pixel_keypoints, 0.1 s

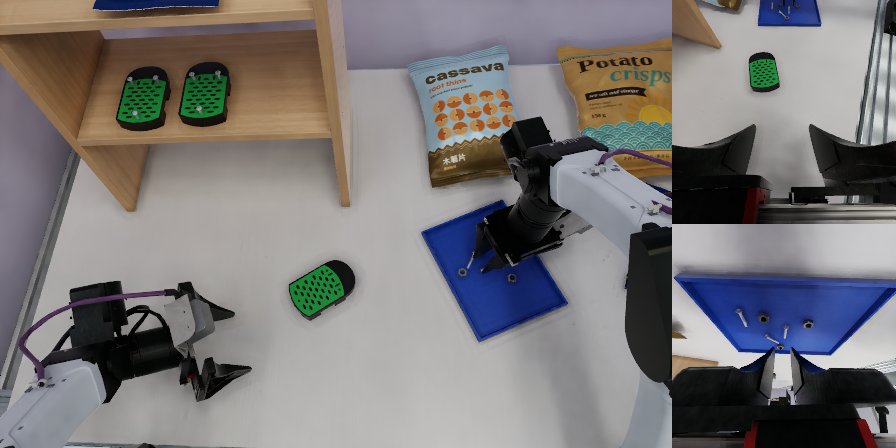R 234 56 872, -2 47 88, 38 82 -43, 24. L -146 170 822, 89 -15 43, 36 81 -47, 83. Camera 852, -8 -46 -88

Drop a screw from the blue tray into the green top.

R680499507651537505663569506 L316705500411725498391626501
